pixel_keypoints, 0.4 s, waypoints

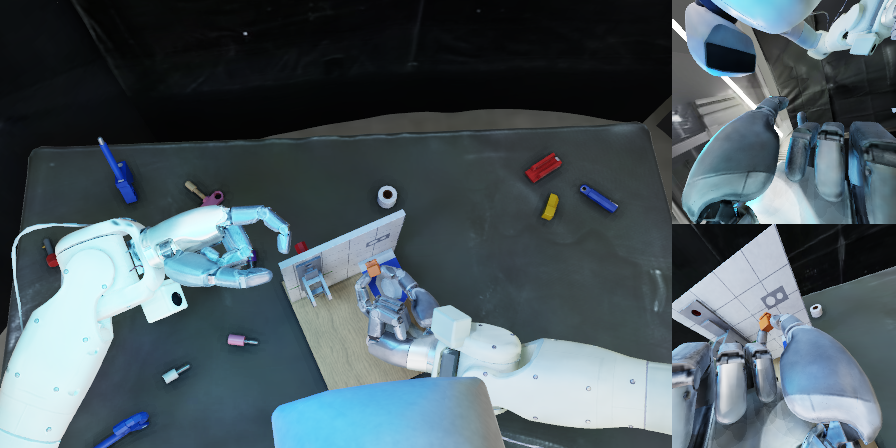R 61 75 917, -37 -90 25, 89 -42 -19, 15, tips -39 -84 195, -36 -105 194, -20 -77 98, -1 -80 91, 17 -86 81. L -71 43 685, 87 43 -24, 49 -74 45, 28, tips -45 80 196, -44 115 195, -20 75 101, 1 78 94, 18 84 83. Camera 1037, 0 -33 -94

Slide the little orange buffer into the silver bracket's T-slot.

R546698501506607533517599543i500500500m500500500 L354489500450530501426582498t500500500i500500500r500500500
